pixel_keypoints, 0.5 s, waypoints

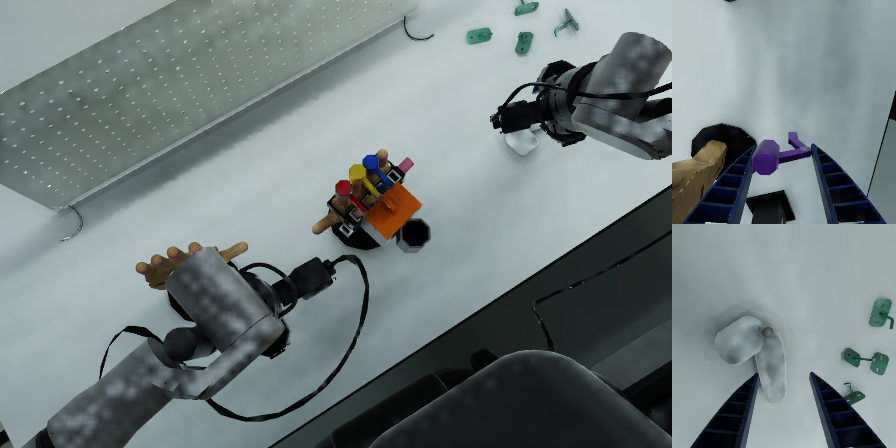R 341 -191 1050, -3 -11 99, -25 -96 -11, 51. L -101 134 945, 6 16 99, 56 81 -17, 53. Camera 1055, 0 -20 -98

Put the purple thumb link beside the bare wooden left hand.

R734318500711361500701293500 L433623553445667544422610543
